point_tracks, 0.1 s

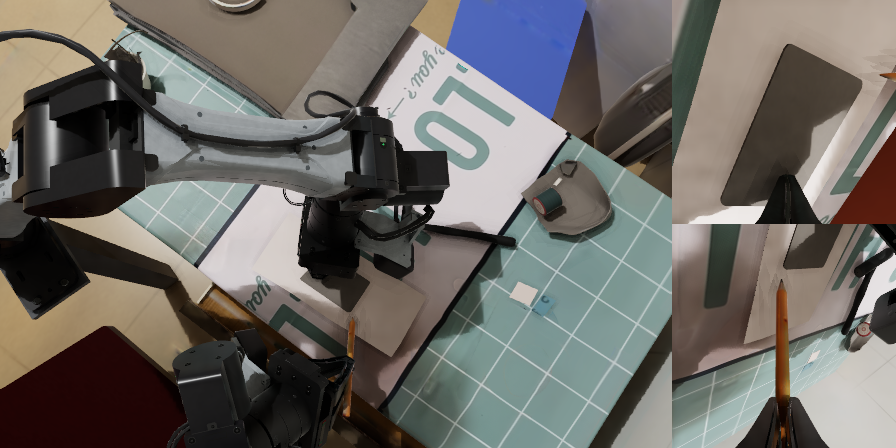R 6 157 722, 60 -30 74, 14 -87 -46, 7. L -20 56 807, -17 60 78, -7 78 -62, 0. Camera 822, 0 -16 -99
0: (267.2, 426.1, 0.633)
1: (340.2, 377.8, 0.728)
2: (343.8, 359.0, 0.715)
10: (337.1, 209.0, 0.714)
11: (319.3, 277.0, 0.801)
12: (320.6, 263.5, 0.814)

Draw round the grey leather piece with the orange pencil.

0: (264.1, 423.2, 0.631)
1: (341.1, 373.8, 0.722)
2: (343.8, 359.6, 0.713)
10: (335.3, 211.5, 0.724)
11: (317.2, 275.9, 0.814)
12: (318.6, 262.3, 0.826)
